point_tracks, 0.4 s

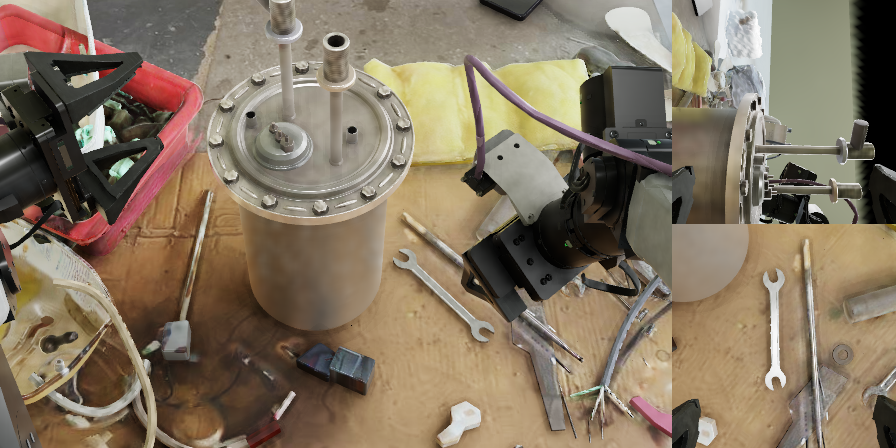R 157 28 788, -32 22 92, 76 -52 38, 89. L -160 -92 703, 79 -50 36, -1 -61 -80, 89. Camera 784, 0 -59 -81
0: (586.8, 226.7, 0.677)
1: (466.7, 288.2, 0.767)
2: (549.7, 223.5, 0.809)
10: (-1.0, 180.7, 0.660)
11: (123.1, 58.5, 0.660)
12: (149.6, 154.7, 0.747)

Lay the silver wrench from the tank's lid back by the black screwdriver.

done
